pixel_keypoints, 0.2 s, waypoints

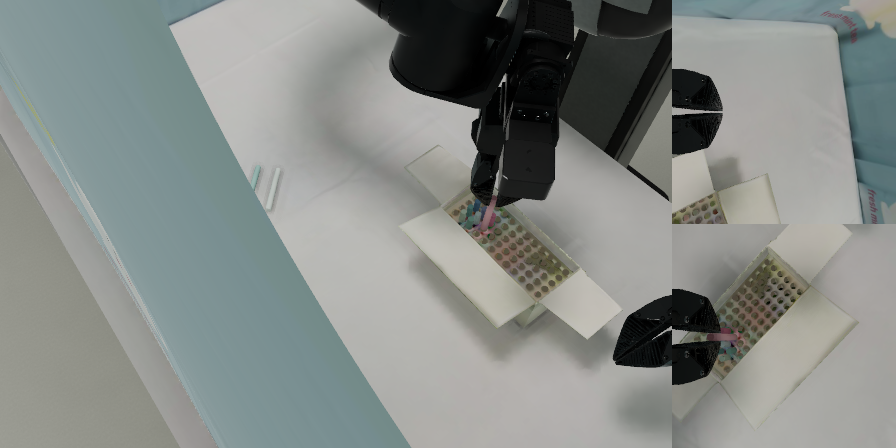R 190 -31 914, 0 54 84, -99 -13 8, 7. L 300 137 789, -60 60 53, -36 -80 49, 0. Camera 894, 0 -52 -85

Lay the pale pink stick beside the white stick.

R681344468669447471651444471 L874603500781684500792710500
